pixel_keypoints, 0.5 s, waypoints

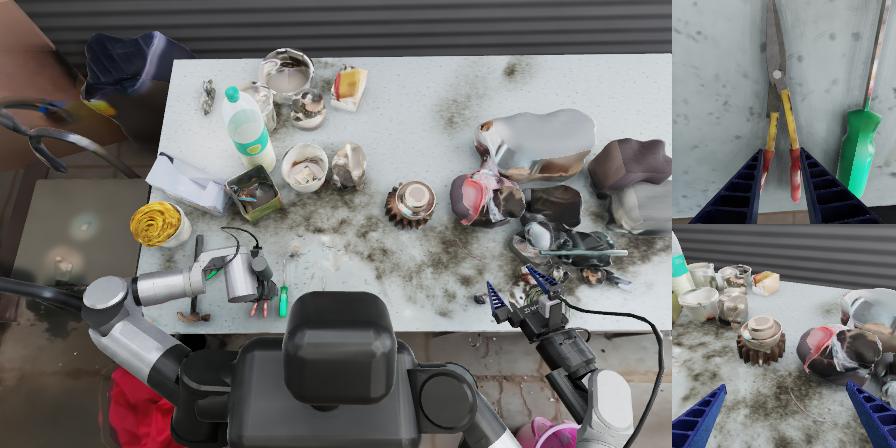R 411 125 920, -34 -76 56, 93 -35 10, 103. L -220 217 1145, 1 33 94, 100 1 -2, 33. Camera 1171, -1 -33 -94

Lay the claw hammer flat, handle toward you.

L419600504438611503415610504
